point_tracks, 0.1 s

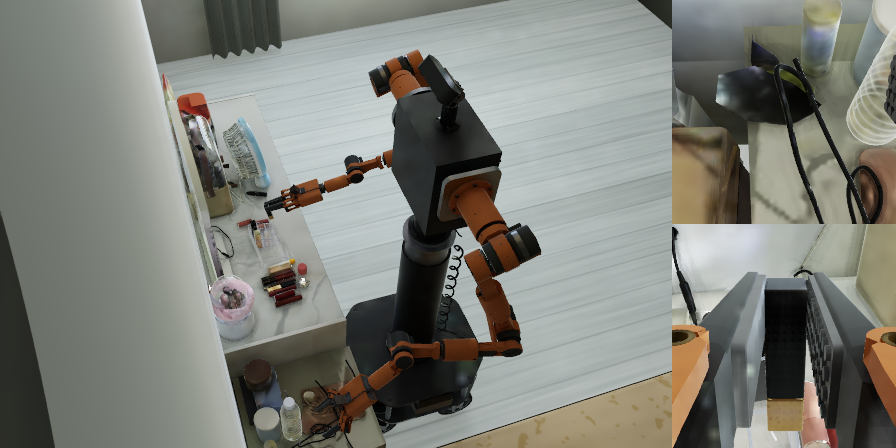R -235 -63 2310, -95 31 8, -19 -74 65, 15. L -43 568 1858, -69 63 36, -30 -70 65, 72. Base. Camera 1839, 0 -66 -76
0: (301.5, 195.5, 2.301)
1: (270.2, 209.8, 2.299)
2: (268.9, 202.7, 2.321)
10: (350.4, 401.1, 1.815)
11: (316.4, 409.2, 1.888)
12: (325.6, 438.2, 1.828)
base: (0.000, 0.000, 0.000)

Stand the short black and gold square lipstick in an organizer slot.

0: (302.9, 199.9, 2.308)
1: (271.1, 212.3, 2.292)
2: (269.8, 208.2, 2.305)
10: (350.3, 401.0, 1.815)
11: (316.4, 409.2, 1.888)
12: (325.6, 438.2, 1.828)
